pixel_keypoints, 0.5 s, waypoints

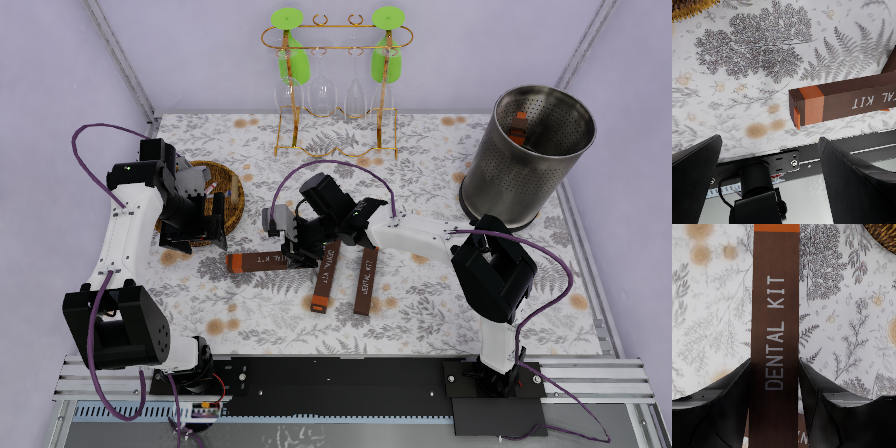R -101 72 926, -79 38 48, -10 -86 51, 35. L -270 43 890, 23 32 92, 97 -9 -21, 79. Camera 943, -1 -50 -86

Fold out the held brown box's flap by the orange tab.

R497520500454564503453536497 L341511497397535496351545496
